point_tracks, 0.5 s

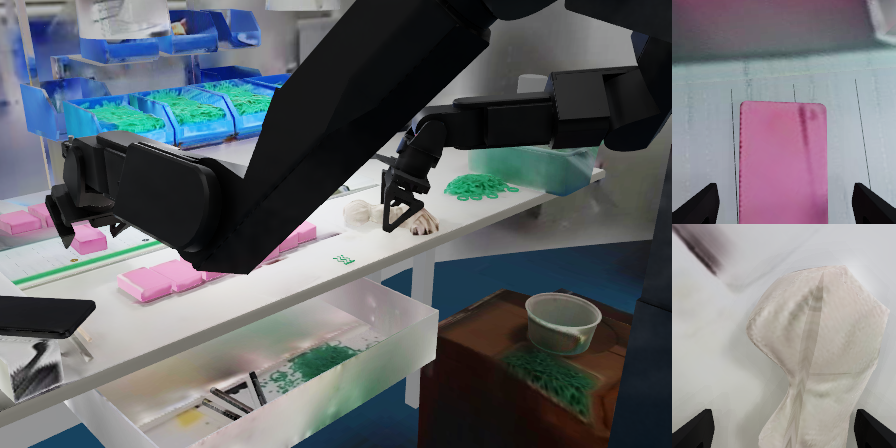R 88 -11 1130, -39 85 35, 1 -37 93, 72. L -368 16 988, -35 62 70, 78 -22 58, 68. Camera 405, 1 -93 -37
0: (417.9, 154.8, 1.088)
1: (389.3, 227.4, 1.087)
2: (386.0, 207.9, 1.172)
10: (97.8, 181.9, 0.904)
11: (118.5, 228.5, 1.014)
12: (59.8, 241.9, 0.963)

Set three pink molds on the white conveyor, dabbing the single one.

0: (418.0, 154.7, 1.089)
1: (390.0, 230.6, 1.076)
2: (386.0, 204.9, 1.186)
10: (97.9, 181.9, 0.904)
11: (118.9, 228.4, 1.014)
12: (59.4, 242.0, 0.962)
